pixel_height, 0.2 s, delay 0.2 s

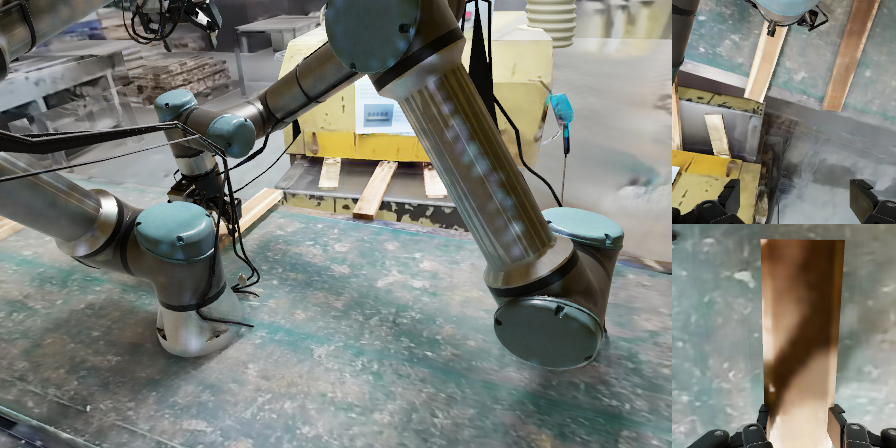R -280 514 853, 8 98 17, -92 0 38, 48. L -301 141 961, 5 87 49, -100 2 5, 88. Camera 560, -2 51 86, 100 4 0

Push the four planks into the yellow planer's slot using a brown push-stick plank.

R293208084481471505460
